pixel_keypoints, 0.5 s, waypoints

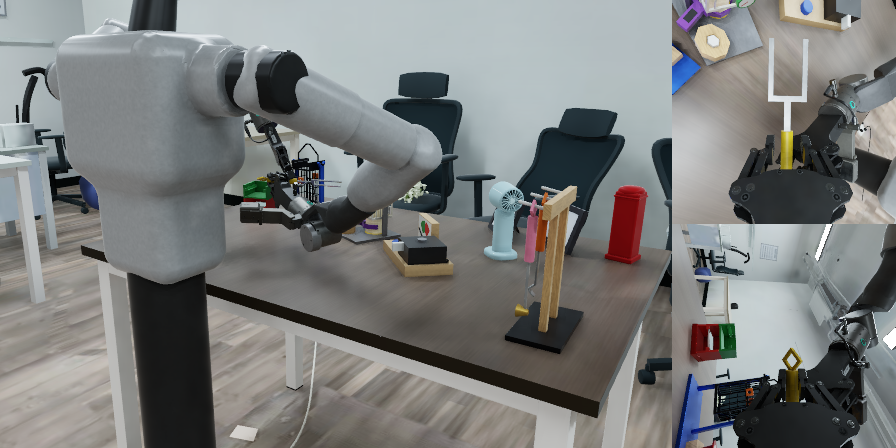R -158 -108 1399, -50 -50 70, 7 -83 -55, 14. L -110 -116 1404, 42 89 -17, 5 -21 -98, 32. Camera 417, 0 -97 -26

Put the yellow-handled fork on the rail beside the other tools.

R459469496439438493439427499 L420343512441400514441410519
